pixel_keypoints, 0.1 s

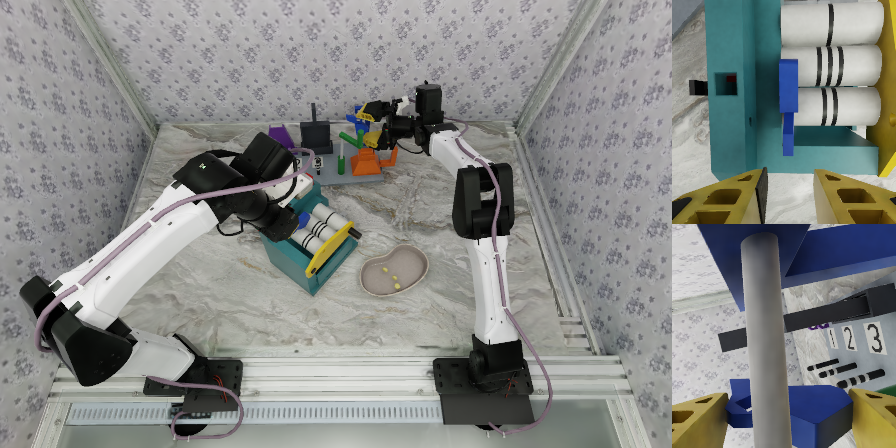R 70 -260 969, -92 -13 37, 20 66 72, 59. L -107 -4 722, 21 21 96, 78 55 -29, 23. Camera 855, -1 -50 -86

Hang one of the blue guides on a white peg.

R571355501526343521528361489 L421474500453505501439489499
